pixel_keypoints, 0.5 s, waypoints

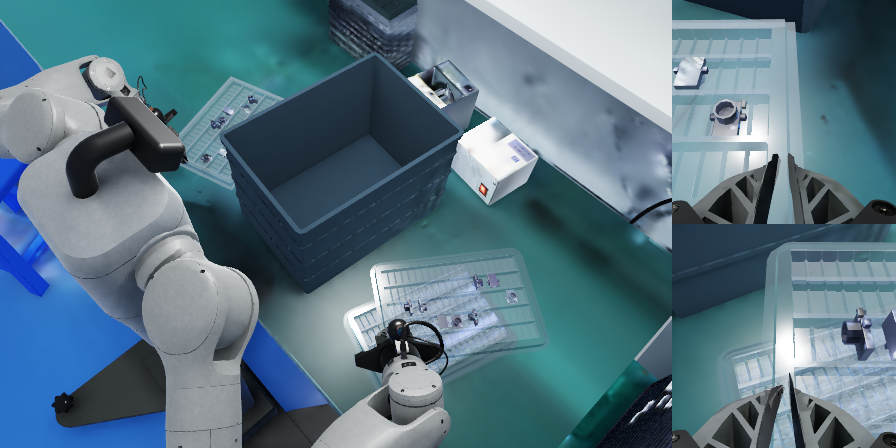R 100 200 1051, -7 -26 96, 99 -11 4, 9. L -372 -159 1363, 62 65 43, -48 75 -45, 10. Camera 1135, 0 -52 -86

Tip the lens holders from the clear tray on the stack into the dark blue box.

R574611465570551459581553456 L313351500347408502353399498
